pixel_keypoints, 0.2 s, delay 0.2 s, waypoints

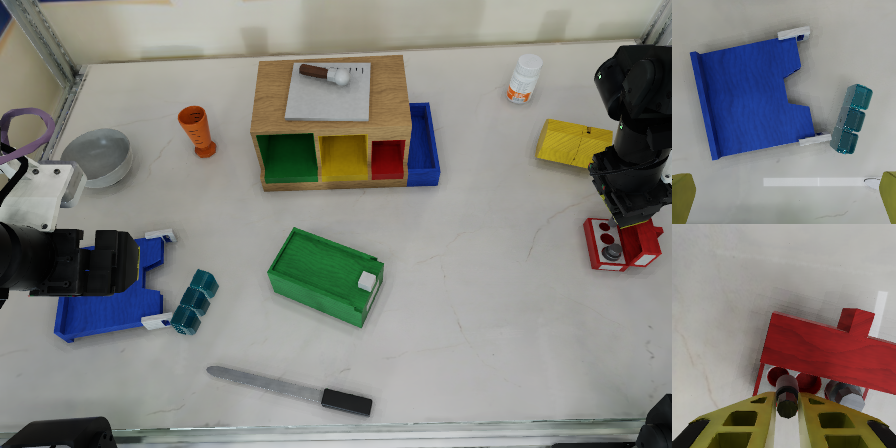R 396 -16 652, 30 52 80, 14 81 -57, 9. L -281 45 509, 1 14 99, 100 0 -1, 93. Camera 619, -5 -54 -84

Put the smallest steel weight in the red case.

R797407503774474503781491512 L166550501296562501194563500
